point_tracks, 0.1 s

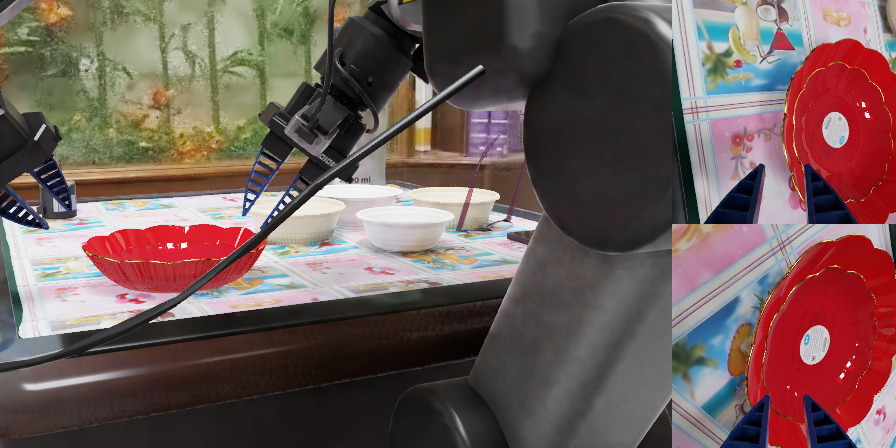R -86 -13 865, -59 80 14, -81 -59 -3, 21. L -294 -11 798, 33 58 74, 81 -58 10, 25. Camera 222, 0 -98 -18
0: (322.2, 125.3, 0.849)
1: (274.5, 223.1, 0.866)
2: (245.0, 201.6, 0.865)
10: (-25.9, 136.2, 0.708)
11: (70.7, 201.0, 0.800)
12: (34.1, 226.1, 0.795)

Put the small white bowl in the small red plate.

0: (365.6, 111.9, 0.861)
1: (321.5, 210.8, 0.883)
2: (285.5, 183.3, 0.886)
10: (-25.8, 136.0, 0.708)
11: (71.0, 200.8, 0.800)
12: (33.9, 226.2, 0.795)
